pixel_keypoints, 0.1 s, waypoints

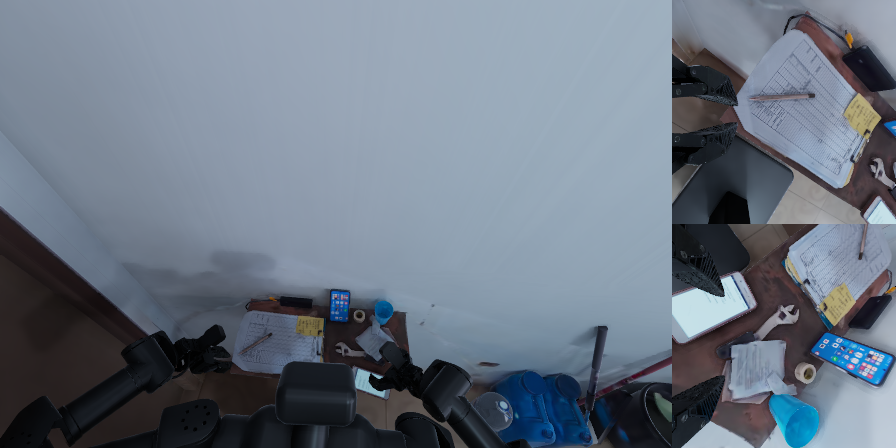R 152 491 1115, -35 17 92, 75 -55 38, 95. L -376 477 1109, 35 42 84, 51 66 -55, 23. Camera 1257, 3 -64 -77

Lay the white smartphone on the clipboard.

R561722509535739499550700506 L365695499392713489391691497
